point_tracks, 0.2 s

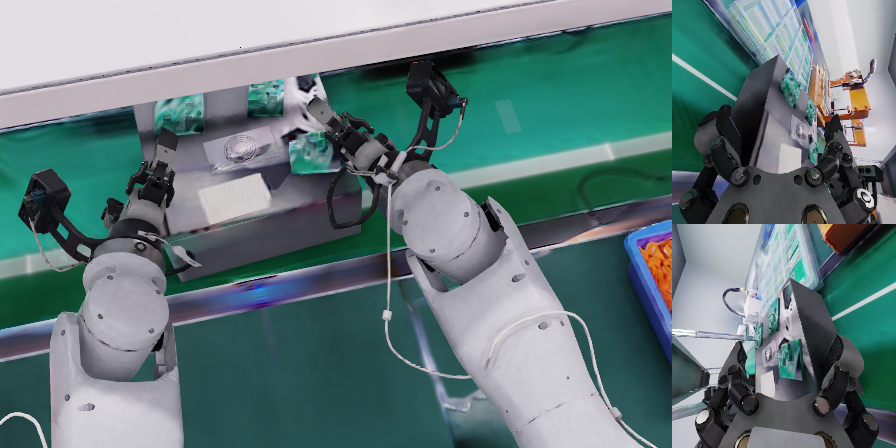R 4 -122 888, -48 -57 67, 57 38 73, 108. L -222 -64 858, -5 -68 73, 48 -66 -58, 114. Camera 900, 0 -44 -90
0: (390.7, 176.0, 0.807)
1: (307.9, 99.4, 0.841)
2: (366.9, 148.8, 0.934)
10: (135.2, 240.6, 0.771)
11: (169.6, 129.0, 0.819)
12: (132.8, 207.7, 0.897)

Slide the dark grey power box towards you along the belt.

0: (369.7, 177.4, 0.790)
1: (282.2, 103.7, 0.822)
2: (340.9, 149.3, 0.914)
10: (155.5, 232.5, 0.760)
11: (194.5, 122.2, 0.808)
12: (157.7, 197.4, 0.887)
